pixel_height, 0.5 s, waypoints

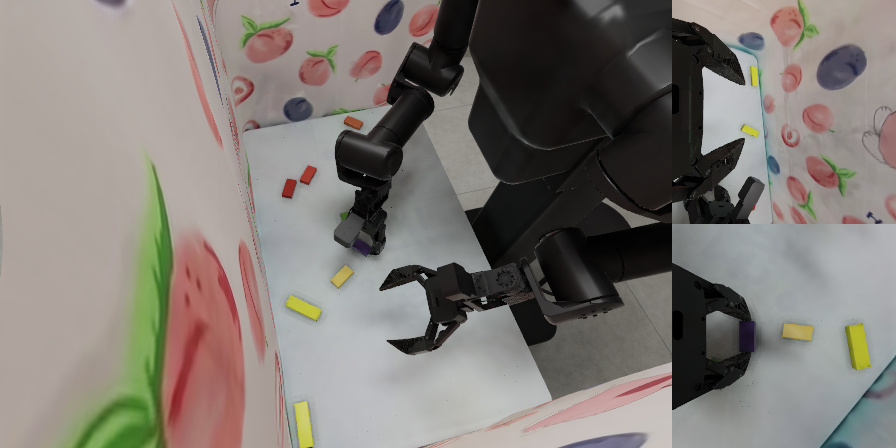R 68 957 455, -7 99 -9, -81 0 58, 61. L 77 730 197, -83 56 -5, -9 -3 100, 95. Camera 972, 0 88 48, 100 0 0

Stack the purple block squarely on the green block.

R361243041499500500486
